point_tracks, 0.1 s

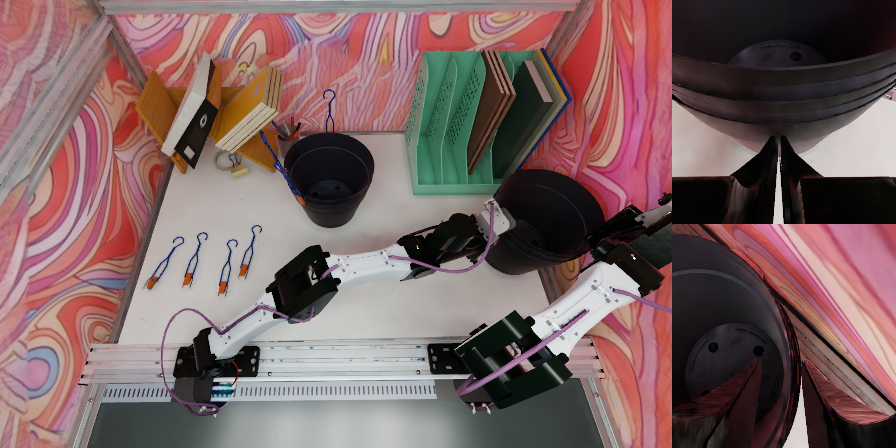R 571 22 690, 55 -36 76, 70 68 -19, 29. L 380 37 785, 92 -23 32, 36 80 -47, 2. Camera 849, -1 -50 -86
0: (608.8, 259.0, 0.600)
1: (594.1, 226.6, 0.695)
2: (613.6, 242.3, 0.686)
10: (453.0, 251.9, 0.747)
11: (495.6, 243.1, 0.780)
12: (490.1, 235.5, 0.791)

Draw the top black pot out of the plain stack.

0: (608.3, 259.2, 0.601)
1: (593.8, 227.2, 0.696)
2: (613.0, 242.6, 0.687)
10: (453.1, 251.8, 0.747)
11: (495.5, 243.0, 0.780)
12: (490.2, 235.5, 0.790)
